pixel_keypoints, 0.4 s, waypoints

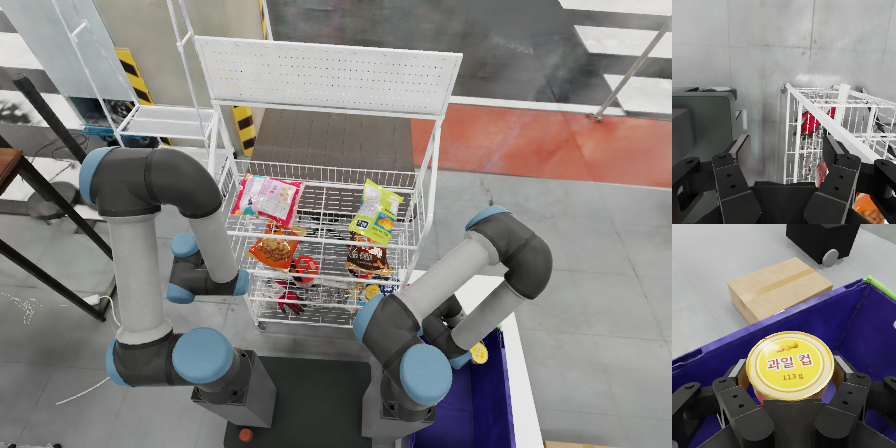R 500 457 1276, 53 82 24, -64 57 -52, 71. L -438 193 1287, 0 47 88, 3 -88 47, 64. Camera 1943, 3 -57 -82

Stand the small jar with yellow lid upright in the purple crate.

R637714523652749507636766520 L369562500382566498377594502
